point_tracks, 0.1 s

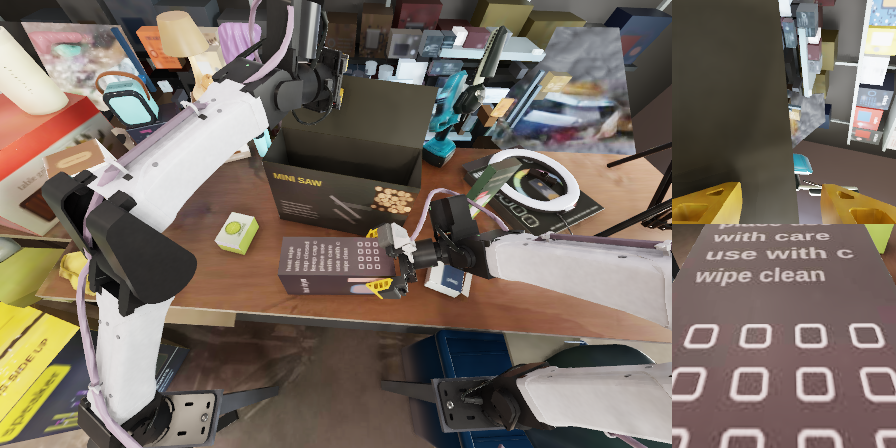R 74 84 504, -91 22 34, 0 -84 54, 93. L 7 -302 488, 43 -51 74, 17 -76 -63, 34. Camera 562, 2 -55 -84
0: (428.6, 252.9, 0.464)
1: (372.5, 288.8, 0.474)
2: (368.3, 240.0, 0.535)
10: (310.0, 83.2, 0.399)
11: (341.9, 63.9, 0.471)
12: (337.2, 93.7, 0.504)

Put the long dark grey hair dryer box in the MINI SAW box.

0: (428.6, 253.0, 0.463)
1: (372.4, 288.2, 0.474)
2: (368.4, 240.5, 0.534)
10: (309.6, 81.2, 0.396)
11: (341.9, 61.2, 0.467)
12: (337.3, 91.6, 0.501)
